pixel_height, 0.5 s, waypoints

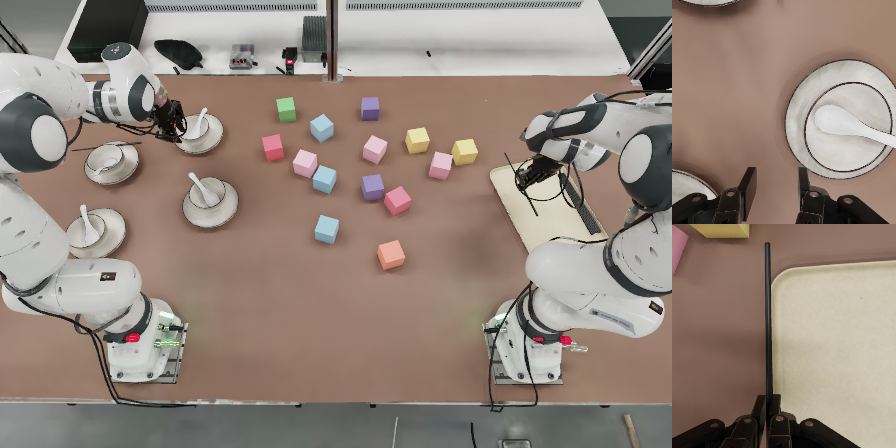R 580 1006 642, -14 99 -3, 97 15 21, 6. L -497 970 815, 5 99 12, 22 -13 97, 35. Camera 1119, 0 89 45, 100 0 0

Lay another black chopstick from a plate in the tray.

R552199071503495487495 L151128136490469504501
